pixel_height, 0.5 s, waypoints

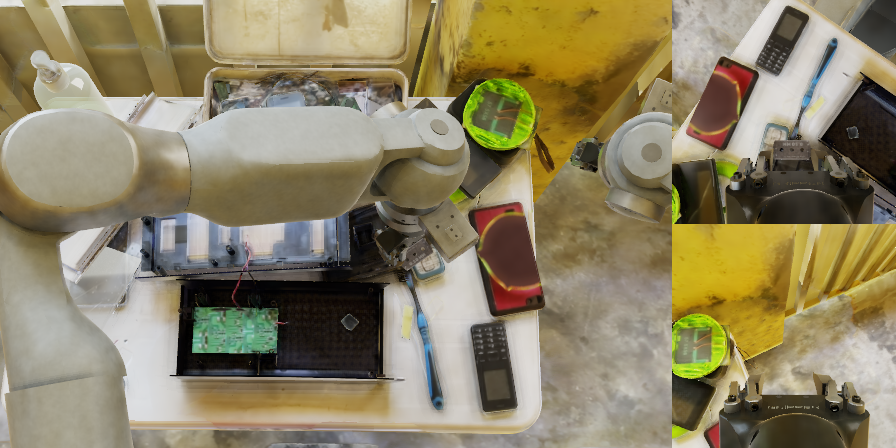R 355 1117 418, 14 94 31, 91 0 -42, 59. L 101 1126 308, 9 99 -5, -82 5 -57, 45. Camera 1244, 0 96 29, 100 0 0

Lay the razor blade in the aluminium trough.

R606169127500500500501 L267230122499483501455
